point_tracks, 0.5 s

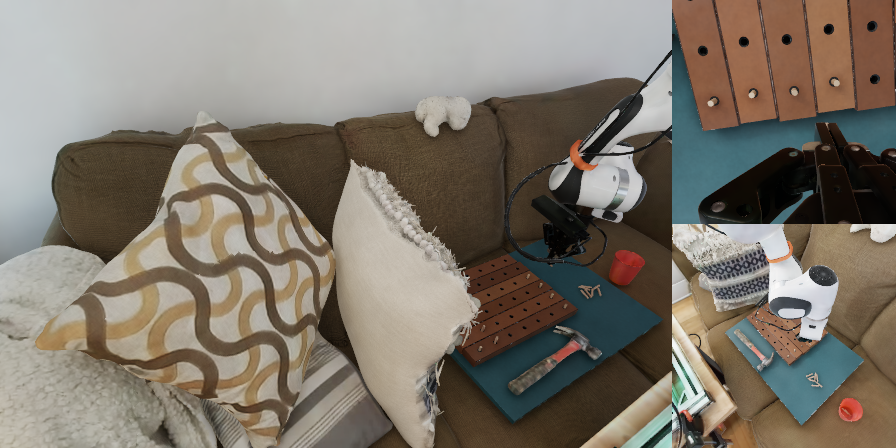R 582 96 1135, -14 82 56, -33 -57 75, 4. Camera 880, 5 -80 -60
0: (571.6, 223.2, 1.068)
1: (554.7, 262.3, 1.126)
2: (548.4, 256.7, 1.144)

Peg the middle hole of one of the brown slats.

0: (555.8, 233.2, 1.068)
1: (527.7, 271.7, 1.099)
2: (522.2, 266.9, 1.114)
